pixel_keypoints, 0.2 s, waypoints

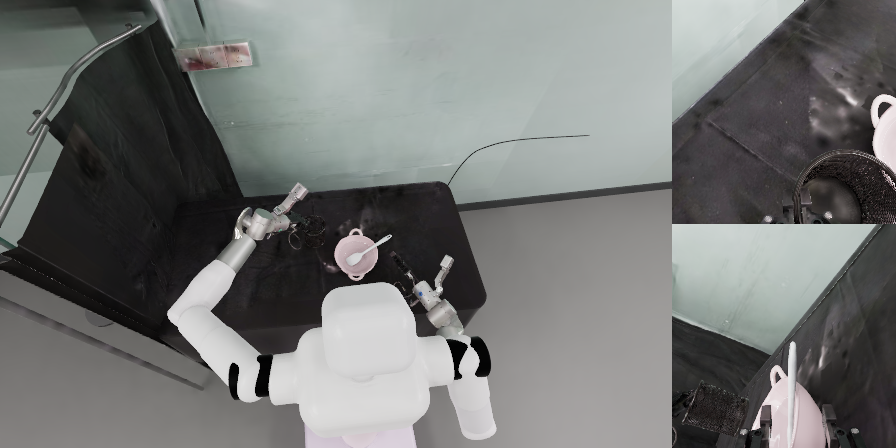R 223 123 1311, -49 -68 55, 49 31 81, 42. L -110 -16 1322, 51 -8 86, 72 59 -38, 5. Camera 1271, -1 -53 -84

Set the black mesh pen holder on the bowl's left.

R580587500556546497563554503 L446513494469511496466507493
